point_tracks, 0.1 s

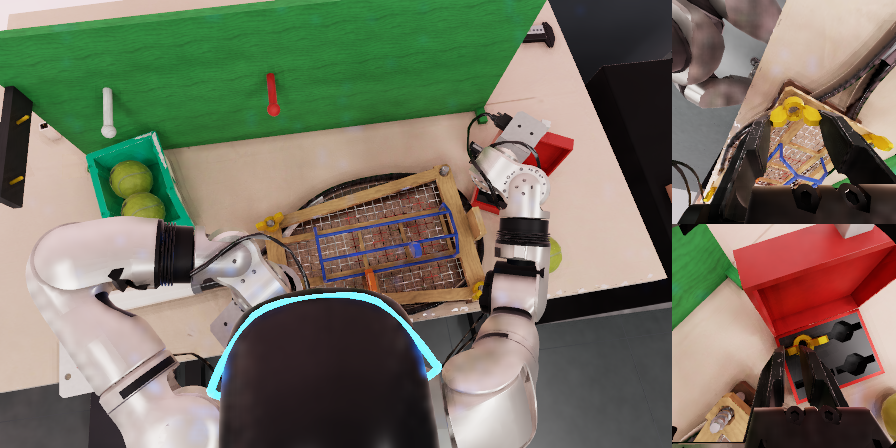R 271 -95 715, 34 -14 93, 79 58 -20, 16. L -80 115 612, 0 31 95, -67 -71 22, 45. Camera 692, 0 -31 -95
0: (494.4, 170.8, 0.603)
1: (484.2, 163.6, 0.718)
2: (502.0, 174.9, 0.711)
10: (269.3, 289.5, 0.498)
11: (267.6, 285.7, 0.619)
12: (295.9, 318.8, 0.605)

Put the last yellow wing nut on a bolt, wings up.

0: (500.1, 167.0, 0.587)
1: (490.8, 161.8, 0.701)
2: (501.3, 168.1, 0.697)
10: (269.3, 289.5, 0.497)
11: (277.3, 297.0, 0.614)
12: (285.9, 307.1, 0.610)
